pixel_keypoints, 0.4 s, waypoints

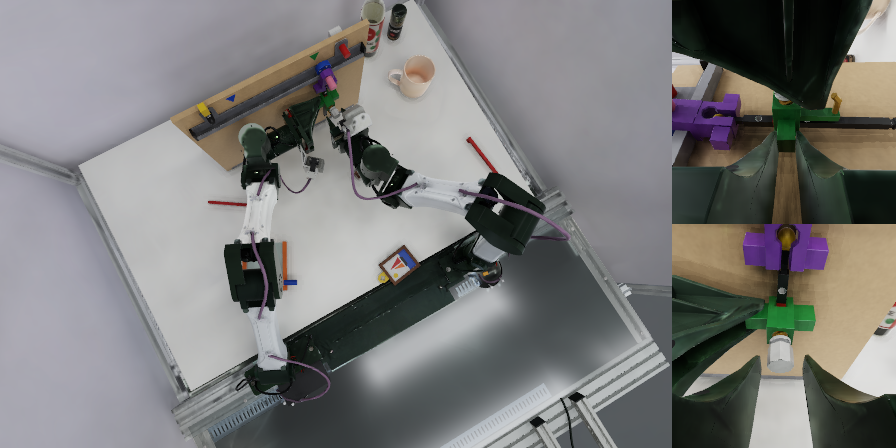R 0 -262 824, -49 -87 11, 87 -49 0, 34. L -44 -285 817, 88 -48 6, -1 11 99, 14. Camera 958, 1 -12 -99

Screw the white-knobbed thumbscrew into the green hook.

R523399490491343491508329489 L438358503482327495481322512
